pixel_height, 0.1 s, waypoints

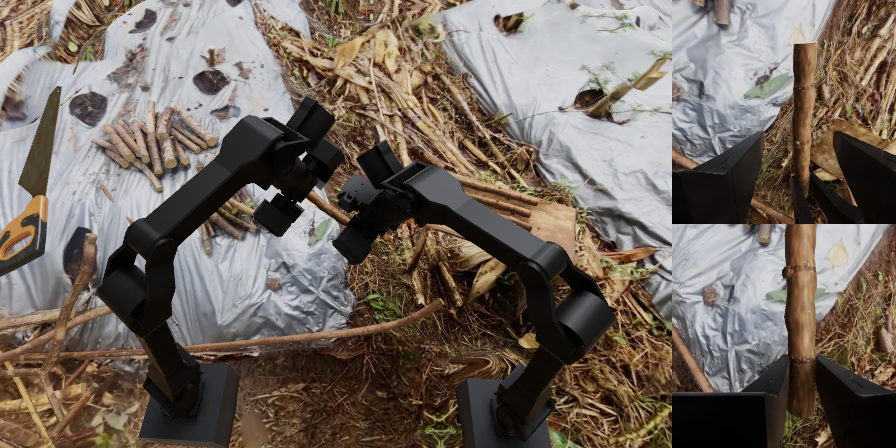R 45 674 440, -40 87 28, 58 1 81, 14. L -47 611 468, 19 92 35, 62 -39 68, 48. Camera 838, 0 83 56, 100 0 0

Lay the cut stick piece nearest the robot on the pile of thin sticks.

R355228163500499500486 L312197226499499499499
